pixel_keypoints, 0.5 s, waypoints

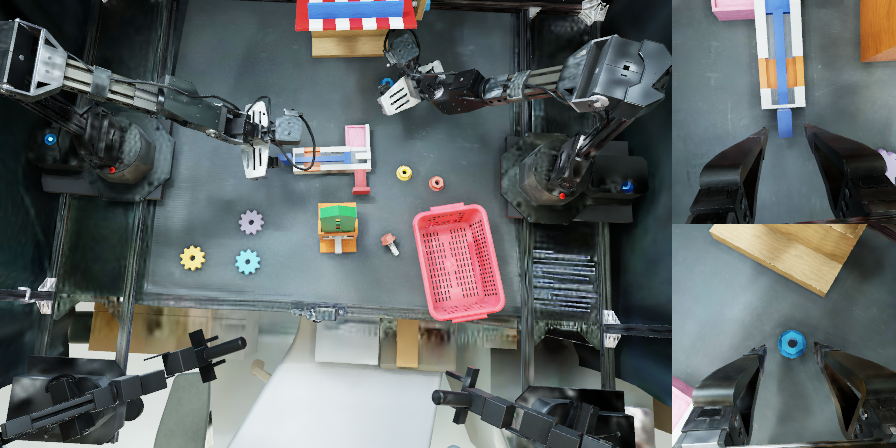R 126 -320 1079, -38 -41 83, 83 -55 10, 44. L -121 -150 1025, 43 15 89, 3 98 -18, 35. Camera 1048, 0 -18 -98

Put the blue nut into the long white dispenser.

R579304527543300525563281524 L412371500445413501444381499
